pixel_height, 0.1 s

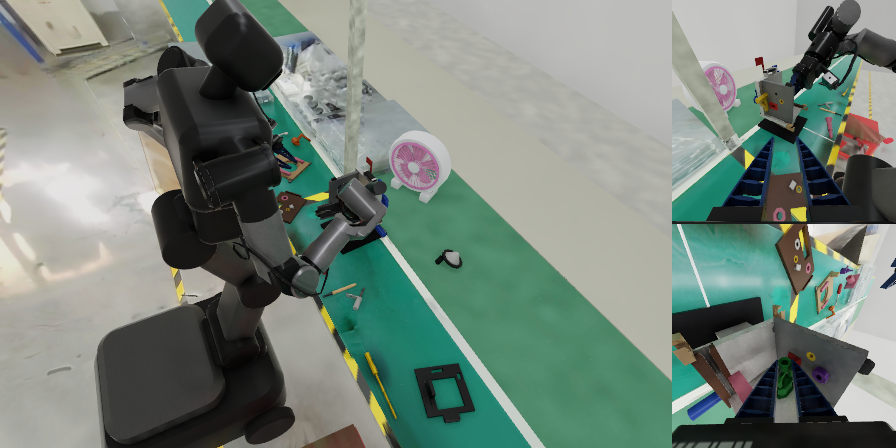R 51 939 993, -13 68 72, -35 -71 61, 18. L -135 882 1107, 84 27 -47, -48 -2 -88, 30. Camera 1081, 1 73 69, 100 -1 0

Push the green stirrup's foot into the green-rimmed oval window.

R349200142500500500482 L291164198500500500501
